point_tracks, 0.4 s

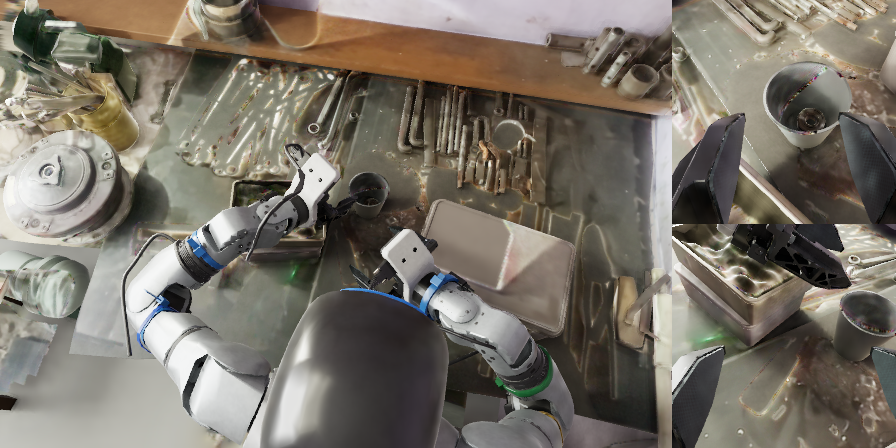R 59 40 664, -60 -45 67, 72 -66 20, 82. L 9 -59 725, 65 -36 68, 66 70 -27, 50. Camera 740, 0 -44 -90
0: (434.6, 294.6, 0.584)
1: (351.1, 273.7, 0.654)
2: (398.6, 228.0, 0.674)
10: (289.1, 212.8, 0.644)
11: (356.0, 202.7, 0.715)
12: (327.3, 173.8, 0.734)

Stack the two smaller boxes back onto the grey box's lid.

0: (381.9, 293.0, 0.643)
1: (310.6, 277.9, 0.714)
2: (351.2, 230.8, 0.728)
10: (259.3, 231.2, 0.636)
11: (333.5, 208.8, 0.693)
12: (301.2, 176.8, 0.709)
